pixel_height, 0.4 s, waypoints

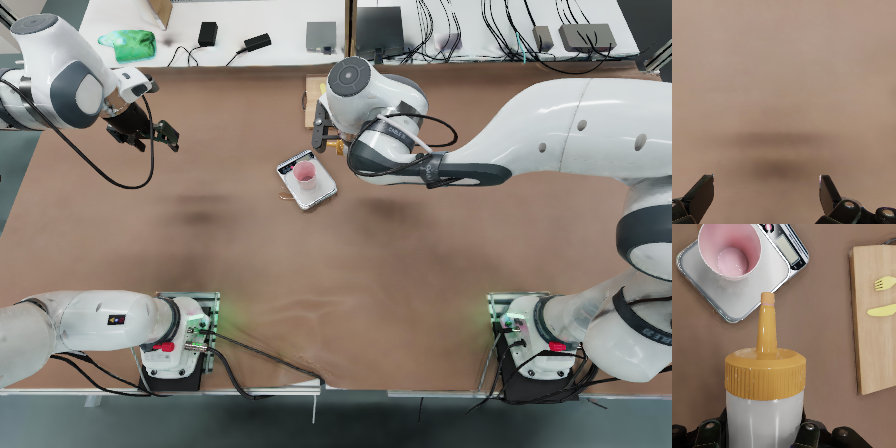R 45 699 464, 8 97 25, 13 -26 96, 45. L -489 674 454, 0 100 0, 100 0 0, 84. Camera 929, -2 94 33, 100 2 0

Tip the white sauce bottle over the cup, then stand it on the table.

R338147230503505496460 L161150254500500500501
